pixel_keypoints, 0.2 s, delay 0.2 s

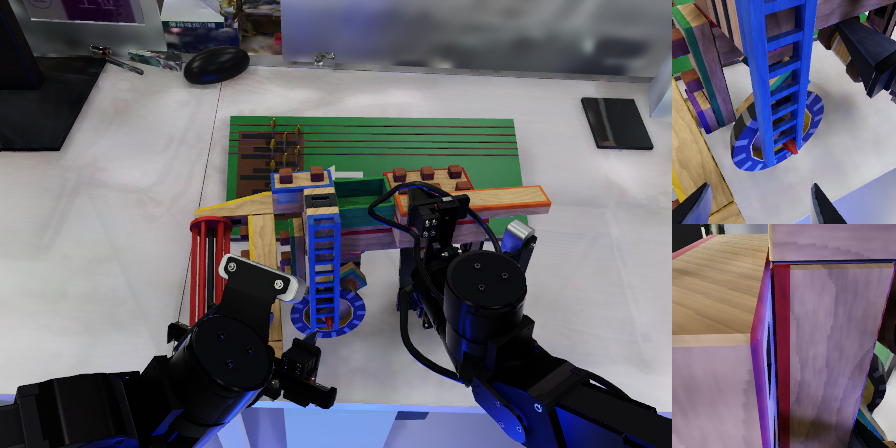R 81 -2 643, -25 -63 73, -2 76 65, 79. L -48 108 591, 42 -23 88, 89 30 -35, 48. Camera 701, 4 -57 -82

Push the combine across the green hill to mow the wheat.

R673580550636427547626482513 L382744500484679499423640501
